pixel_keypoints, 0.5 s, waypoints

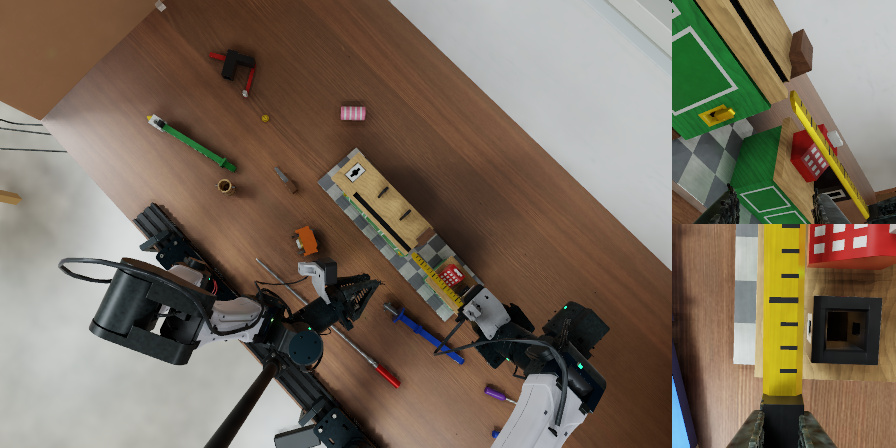R 268 181 772, -24 -15 96, 73 -68 8, 14. L 62 114 779, 83 -50 25, 39 20 -90, 28. Camera 911, -1 -11 -99

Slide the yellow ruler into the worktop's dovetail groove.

R678679500634644501641633500 L480639500539595497525580503
